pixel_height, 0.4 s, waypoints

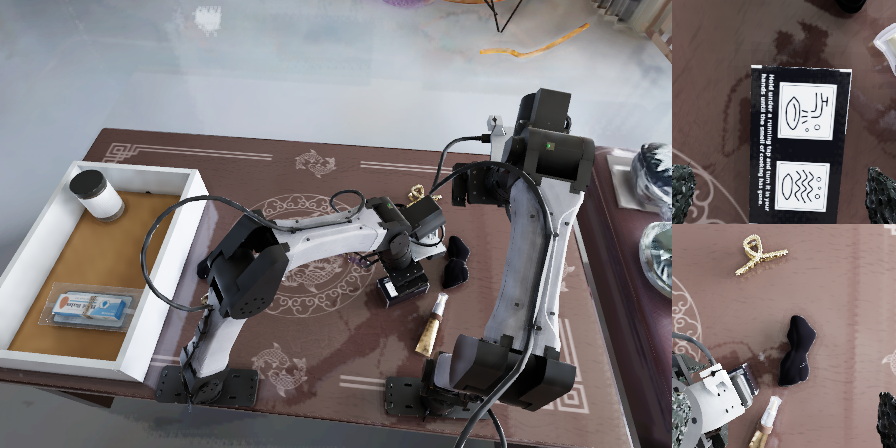R 255 545 427, 4 87 49, 100 0 -7, 94. L 138 781 394, 24 96 11, 40 1 -92, 86. Camera 858, -1 83 55, 100 1 0

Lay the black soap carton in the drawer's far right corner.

R484193313500500500500 L401281038499501503501
